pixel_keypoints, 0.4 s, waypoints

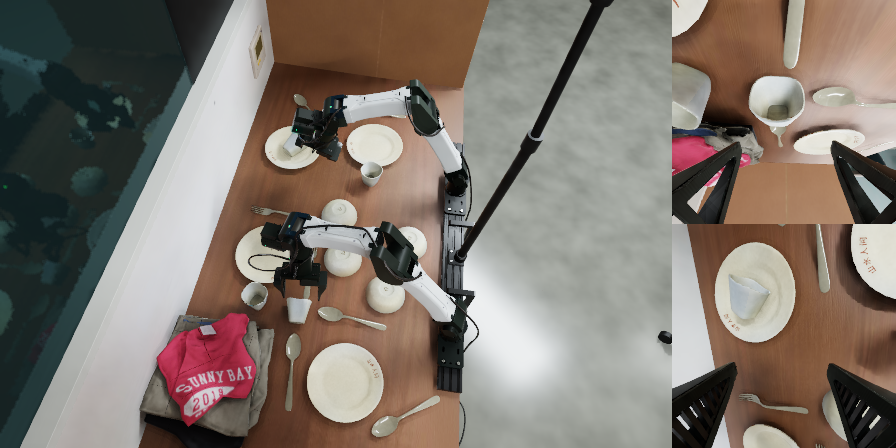R -67 -237 1456, -24 21 95, 92 36 15, 94. L -96 195 1228, -4 84 54, 100 4 0, 95. Camera 1252, 0 -53 -85

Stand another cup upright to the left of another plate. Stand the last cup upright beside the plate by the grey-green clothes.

R477315557449339541477374522 L465551495485607494440600493
